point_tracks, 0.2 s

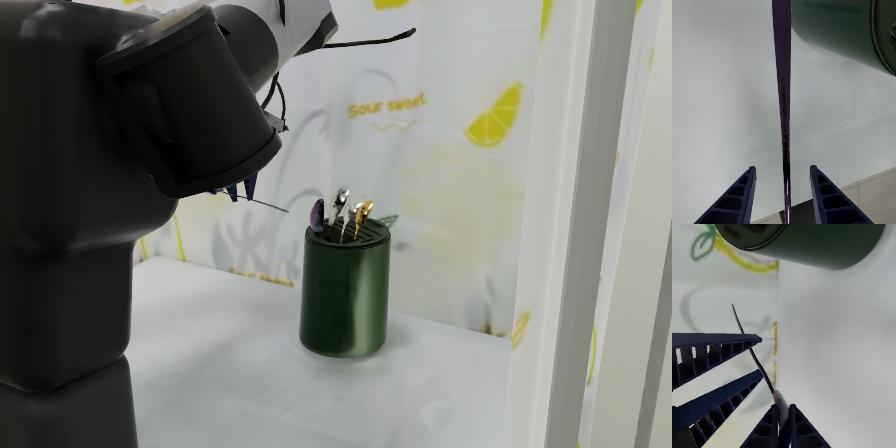R -200 -59 1184, 42 53 74, -32 85 -43, 10. L -159 -49 1239, 15 98 11, 75 -4 -66, 36. Camera 634, 0 -94 -34
0: (170.2, 143.0, 1.096)
1: (217.1, 180.5, 1.190)
2: (210.1, 195.4, 1.178)
10: (230.9, 125.4, 1.226)
11: (253.8, 194.3, 1.220)
12: (231.7, 196.7, 1.257)

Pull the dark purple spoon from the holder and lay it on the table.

0: (170.2, 142.9, 1.096)
1: (215.9, 182.9, 1.188)
2: (211.2, 193.0, 1.180)
10: (231.4, 127.6, 1.225)
11: (254.5, 196.5, 1.220)
12: (232.6, 198.8, 1.256)
